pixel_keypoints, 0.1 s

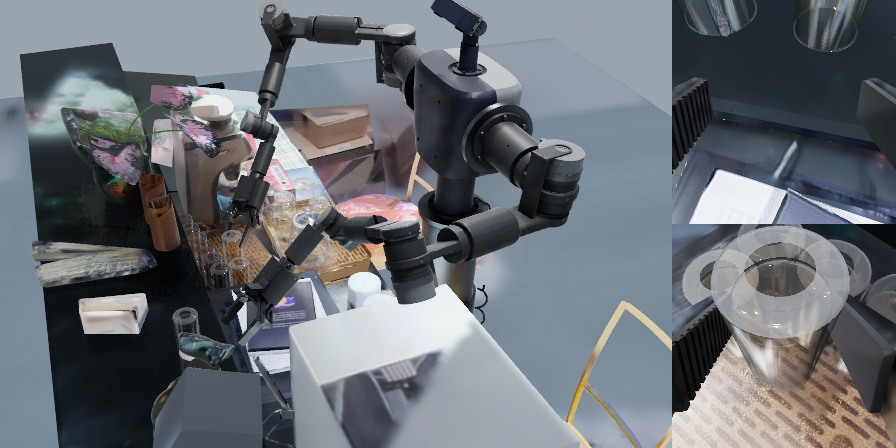R -290 52 2109, -31 93 -17, -91 -24 35, 51. L -233 244 1679, -63 77 0, -55 -46 70, 74. Camera 1382, 0 -83 -56

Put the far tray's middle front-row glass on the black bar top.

R416445491411507495394501492 L430601500387644501407681499
